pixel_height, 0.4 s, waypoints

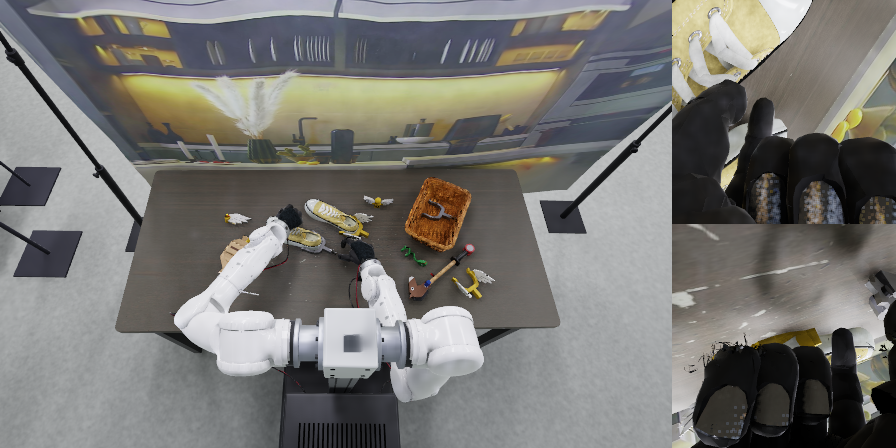R 43 1307 573, -85 49 19, -27 -10 -96, 28, tips 1 -137 203, 4 -169 195, 2 -128 109, 15 -127 98, 24 -125 89. L -162 1276 677, -7 99 13, 33 -10 94, 10, tips -6 151 185, -1 160 180, -18 123 105, -6 123 92, 0 126 80. Camera 1347, 1 88 47, 100 -2 0

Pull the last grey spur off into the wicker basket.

R332251017499500499502t500500500i500500500 L290226047500500500501t500500500
